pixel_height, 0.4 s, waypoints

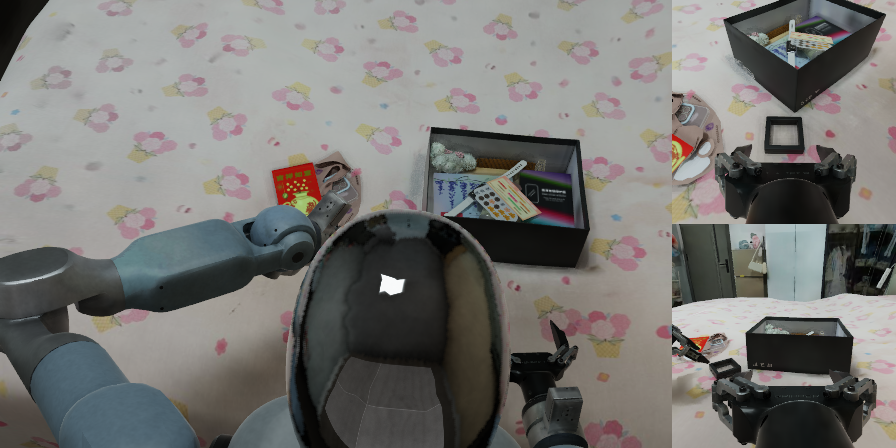R 292 1028 563, -3 29 96, 100 0 3, 104. L 67 1100 740, 49 77 42, 65 0 -76, 91. Camera 1175, 0 81 59, 100 0 0

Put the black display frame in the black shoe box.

L388259019501499500501
